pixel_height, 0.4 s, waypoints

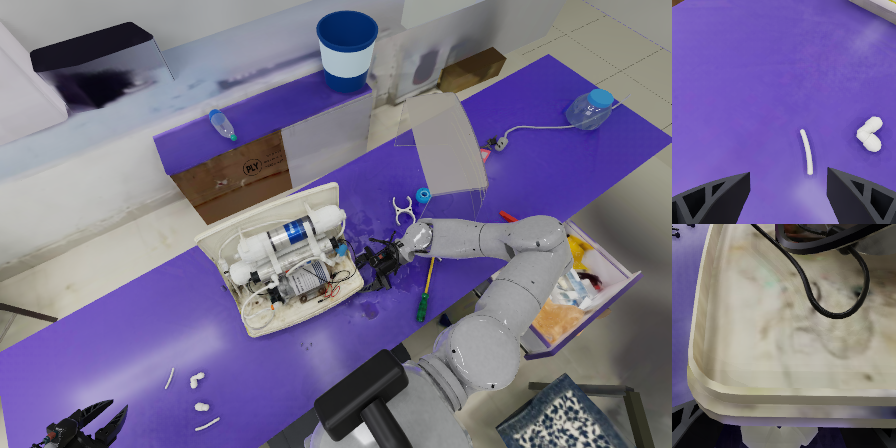R 70 1007 319, -75 57 -34, -42 0 91, 55. L -516 876 -29, 22 72 66, 95 -2 -30, 49. Camera 1018, 0 89 46, 100 0 0

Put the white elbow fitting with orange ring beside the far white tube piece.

R358282010499500499499 L116408142500500500501
